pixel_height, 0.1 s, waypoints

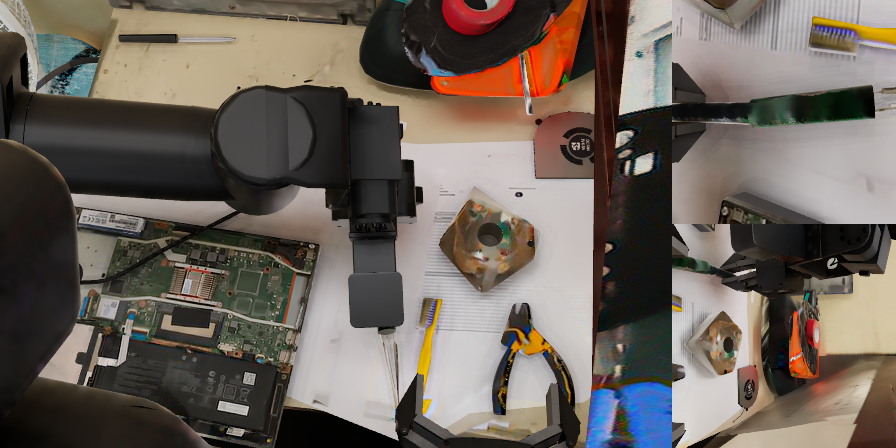R 71 765 147, 7 27 96, 100 2 -8, 107. L -24 846 331, 0 98 20, -100 0 -2, 15. Camera 879, -7 93 35, 100 8 0

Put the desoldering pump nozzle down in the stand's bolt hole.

R486370113 L375200063488485486485
